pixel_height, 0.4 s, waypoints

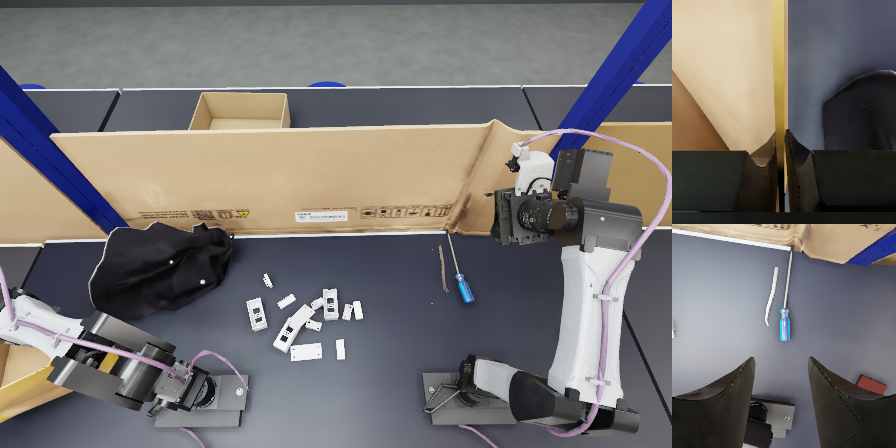R 334 596 360, -8 78 62, 99 -3 16, 46. L -622 766 201, -54 84 9, 8 -6 100, 5. Camera 922, 0 85 53, 100 0 0

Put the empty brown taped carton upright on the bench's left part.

R506229325500500500501 L051340147493501498495
